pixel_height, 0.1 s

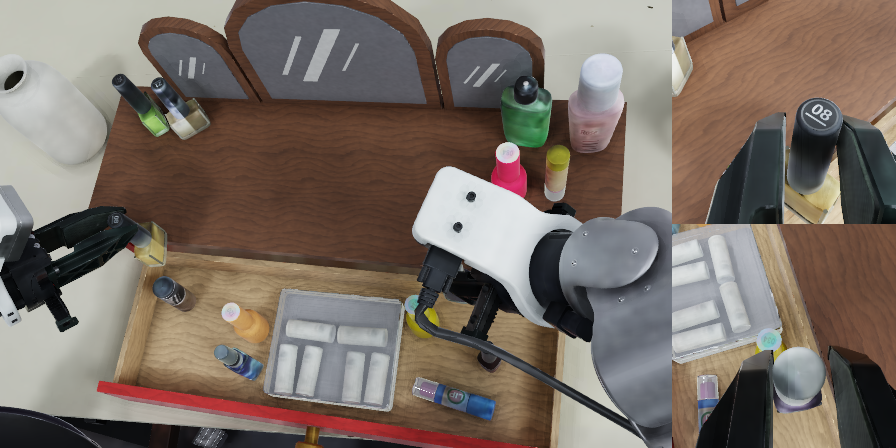R -37 524 165, -65 70 30, 43 1 90, 16. L -298 514 220, 71 42 57, 62 1 -78, 16. Camera 709, -21 91 36, 97 23 0

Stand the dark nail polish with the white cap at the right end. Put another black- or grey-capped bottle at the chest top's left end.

R476241182499512499484 L117183191498481500484
